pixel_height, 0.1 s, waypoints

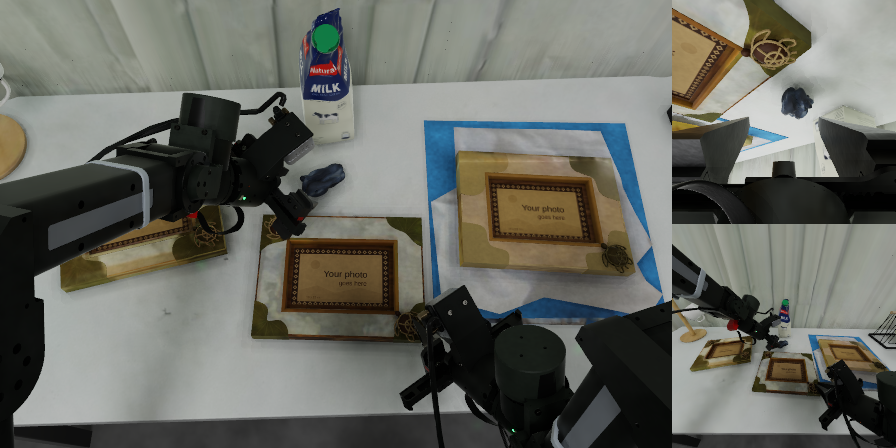R 97 661 183, -49 55 67, -83 -6 -56, 12. L -67 636 364, 53 77 36, -61 4 79, 67. Camera 702, -2 90 44, 100 2 0

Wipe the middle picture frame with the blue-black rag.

R423328045507497500488 L301182063500509502499
